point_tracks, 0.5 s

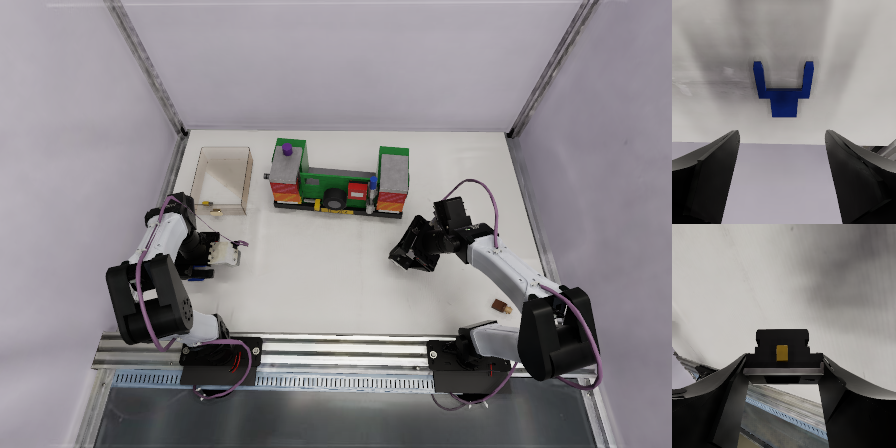R 175 86 954, -45 12 88, 76 57 31, 55. L -393 109 976, -7 50 86, 3 87 -50, 72. Camera 956, -1 -50 -87
0: (434.5, 254.5, 0.848)
1: (392.6, 248.9, 0.943)
2: (412.8, 264.5, 0.966)
10: (175.1, 244.6, 0.872)
11: (185.9, 281.1, 0.953)
12: (191.9, 249.2, 0.998)

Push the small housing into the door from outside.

0: (414.4, 246.8, 0.839)
1: (384.9, 257.4, 0.942)
2: (393.5, 267.7, 0.939)
10: (175.3, 244.6, 0.872)
11: (186.0, 281.1, 0.953)
12: (192.0, 249.3, 0.999)
